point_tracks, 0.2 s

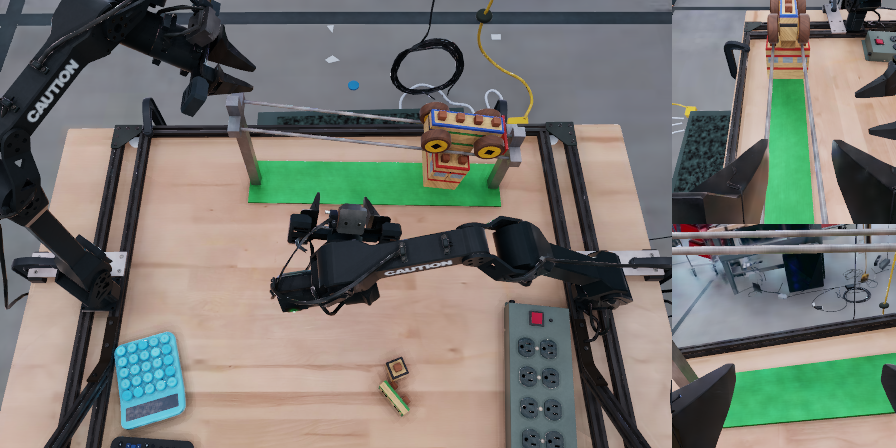R 11 -38 950, -3 -74 67, 99 9 14, 79. L -138 -227 849, 82 25 51, -3 91 -41, 34. Camera 1023, -1 -41 -91
0: (345.2, 256.3, 0.869)
1: (314.0, 199.2, 0.943)
2: (370.5, 204.8, 0.957)
10: (170.2, 43.7, 0.788)
11: (244.7, 90.6, 0.839)
12: (247.8, 62.5, 0.860)

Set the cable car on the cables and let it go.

done
